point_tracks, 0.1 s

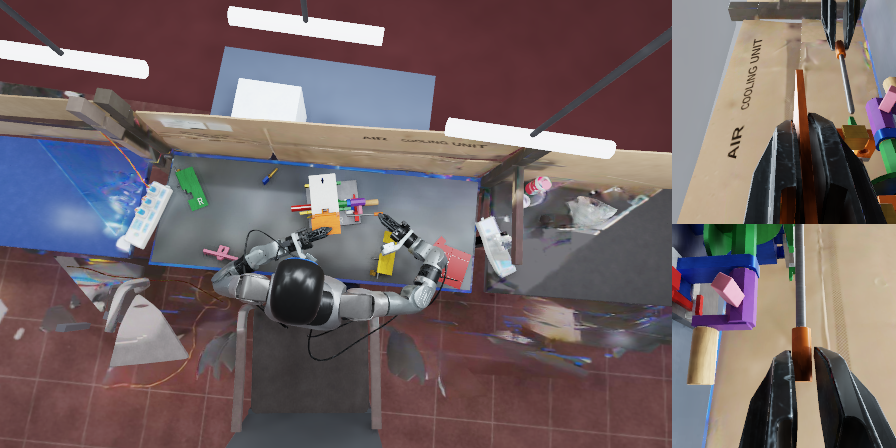R 142 -25 1162, -76 -64 14, 1 -23 -97, 10. L -21 18 1110, 94 -35 -1, 6 12 99, 4. Camera 1270, 0 -15 -99
0: (410.5, 240.6, 1.146)
1: (380.2, 217.3, 1.177)
2: (381.4, 215.0, 1.148)
10: (291.9, 243.8, 1.112)
11: (329.4, 230.5, 1.122)
12: (328.7, 229.6, 1.098)

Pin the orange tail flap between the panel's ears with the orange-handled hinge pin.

0: (409.3, 238.9, 1.150)
1: (379.0, 215.5, 1.173)
2: (379.8, 214.2, 1.153)
10: (292.8, 246.0, 1.111)
11: (330.2, 232.7, 1.123)
12: (329.8, 231.9, 1.103)
